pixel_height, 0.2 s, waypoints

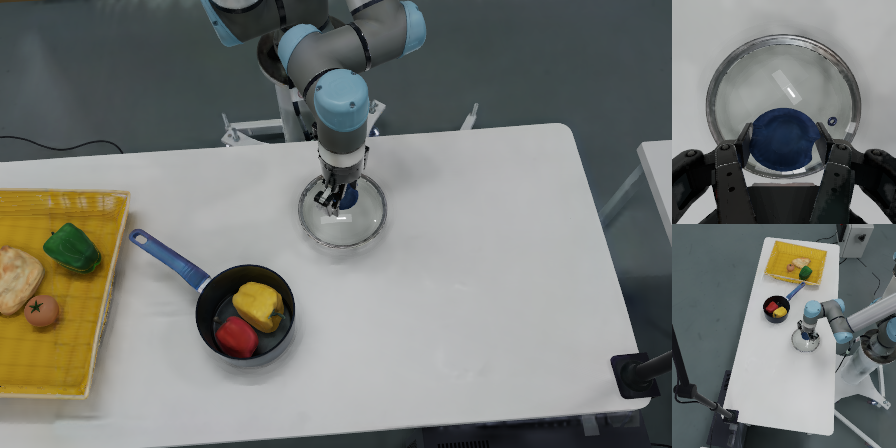R -7 934 511, 0 100 0, 54 0 84, 61. Camera 1020, -2 90 44, 100 2 0

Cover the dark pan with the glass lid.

R342193109500500500460
